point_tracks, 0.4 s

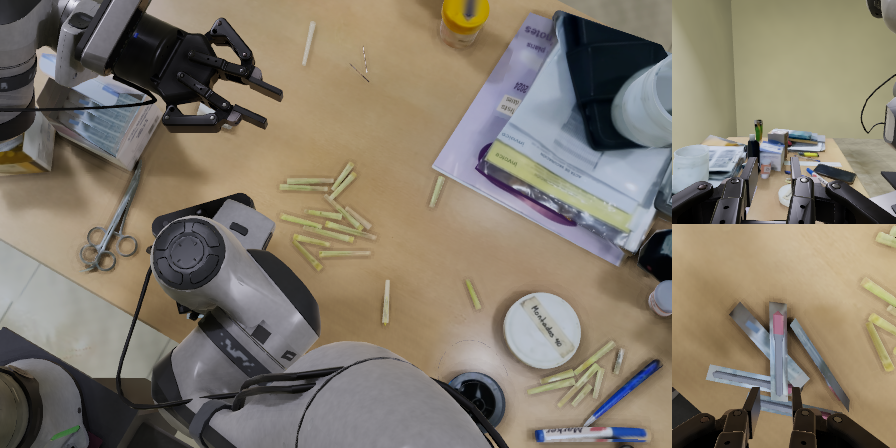R -135 97 1036, 0 20 98, 96 -28 5, 30. L -78 -127 817, 90 43 -8, -43 88 -18, 31. Camera 1095, 0 -20 -98
0: (223.8, 284.9, 0.919)
1: (219.1, 300.8, 1.035)
2: (254.4, 290.4, 1.038)
10: (164.8, 59.9, 0.827)
11: (252.7, 126.0, 0.812)
12: (274.2, 85.3, 0.822)

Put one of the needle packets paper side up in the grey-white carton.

0: (228.8, 287.9, 0.940)
1: (223.5, 303.6, 1.056)
2: (258.5, 293.2, 1.059)
10: (164.9, 60.1, 0.827)
11: (252.6, 126.5, 0.812)
12: (274.4, 85.2, 0.822)
